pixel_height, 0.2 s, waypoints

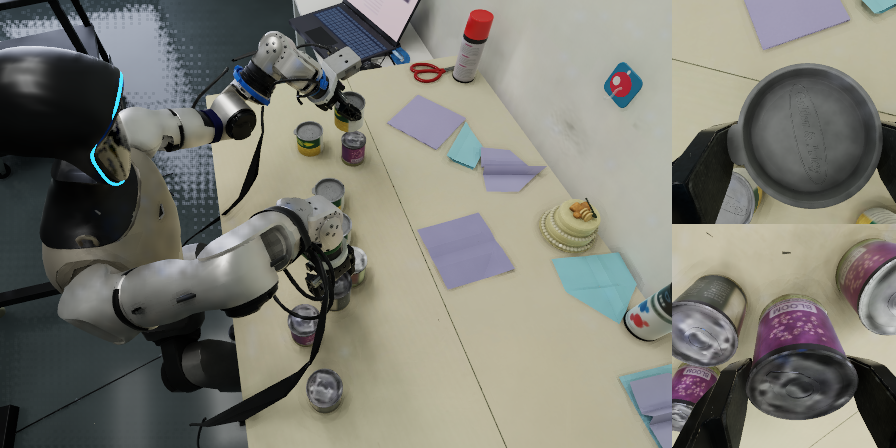R -3 628 294, 11 99 -12, 73 0 69, 57. L 25 568 674, 56 75 35, 52 1 -85, 69. Camera 724, 0 83 55, 100 0 0

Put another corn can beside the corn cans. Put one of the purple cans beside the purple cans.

R347294094499483500459 L338098154500485501459
